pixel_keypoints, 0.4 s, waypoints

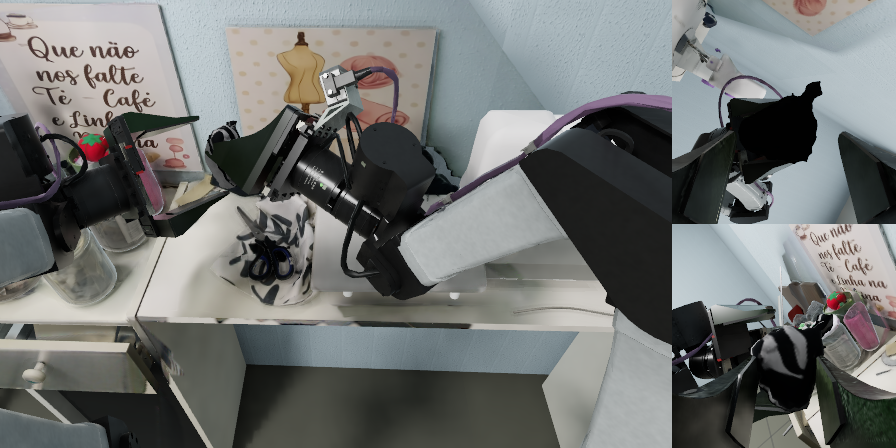R -122 -86 522, -80 -57 20, 32 -12 94, 46. L -158 -75 526, 73 -39 56, -31 -92 -24, 86. Camera 558, -1 -70 -71

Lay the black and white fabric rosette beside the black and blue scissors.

R475450508388401594399399506 L204472394296329411336472451
